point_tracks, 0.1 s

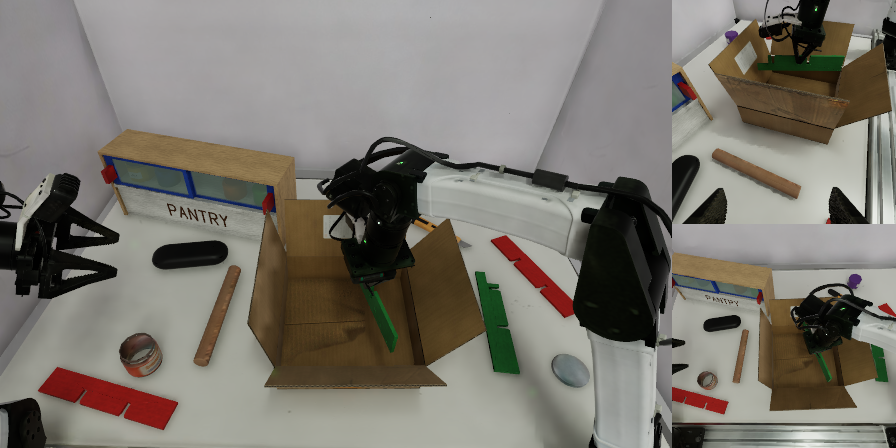R 55 97 702, -11 62 78, -95 15 -26, 5. L -302 40 548, 85 13 51, 32 65 -69, 63. Camera 678, 2 -74 -67
0: (382.5, 239.5, 0.609)
1: (375.2, 279.5, 0.705)
2: (361.3, 282.4, 0.699)
10: (-7.4, 244.7, 0.487)
11: (105.9, 277.3, 0.519)
12: (110.0, 233.0, 0.577)

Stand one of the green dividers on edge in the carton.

0: (383.6, 247.3, 0.621)
1: (377.4, 287.0, 0.716)
2: (366.5, 289.3, 0.711)
10: (-7.4, 244.9, 0.487)
11: (105.9, 277.7, 0.519)
12: (110.0, 232.8, 0.577)
